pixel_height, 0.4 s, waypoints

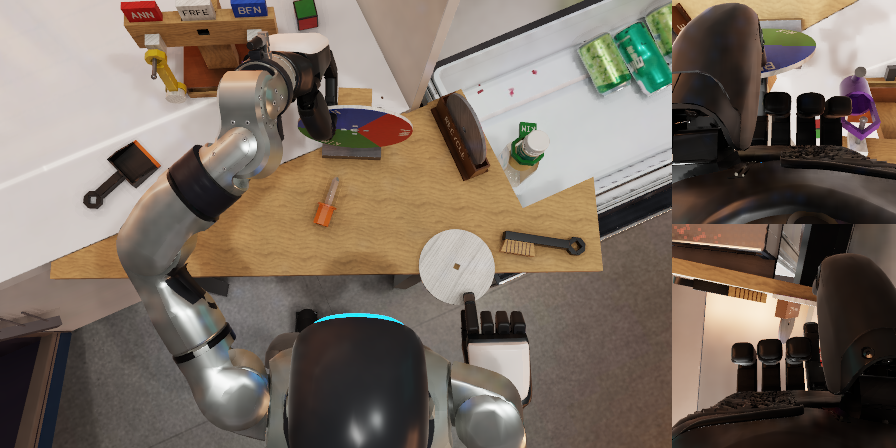R 203 866 26, -45 50 74, -14 -86 50, 33, tips -65 75 186, -70 126 191, -56 85 122, -74 95 116, -93 101 109. L -5 698 277, 46 87 -17, -10 -14 -99, 4, tips -23 -83 190, -25 -109 194, -29 -83 134, -49 -87 131, -70 -93 128. Camera 878, 0 98 18, 100 0 0

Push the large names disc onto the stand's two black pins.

R467309012500500500498t500499500i500500500 L332112177498501501496t500500500
